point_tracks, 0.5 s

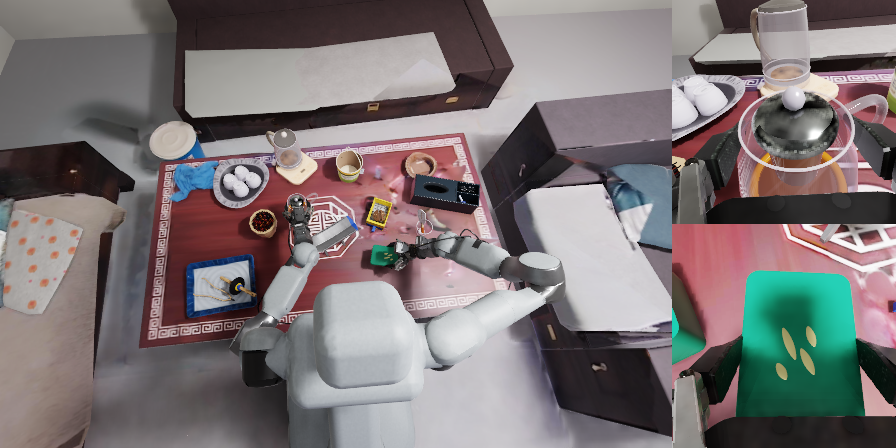R 217 141 1388, -64 20 74, 14 -92 37, 88. L -171 -97 1391, -19 -71 68, 98 -18 9, 81. Camera 1411, 0 -37 -93
0: (408.1, 252.7, 1.299)
1: (384.8, 268.6, 1.368)
2: (386.9, 244.7, 1.409)
10: (299.9, 221.0, 1.309)
11: (308.1, 199.6, 1.395)
12: (285.1, 203.7, 1.386)

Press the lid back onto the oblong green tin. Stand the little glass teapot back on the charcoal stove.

0: (407.8, 271.1, 1.244)
1: (388.7, 289.6, 1.309)
2: (383.0, 274.2, 1.332)
10: (272.7, 224.5, 1.241)
11: (277.6, 202.1, 1.323)
12: (263.2, 205.0, 1.318)
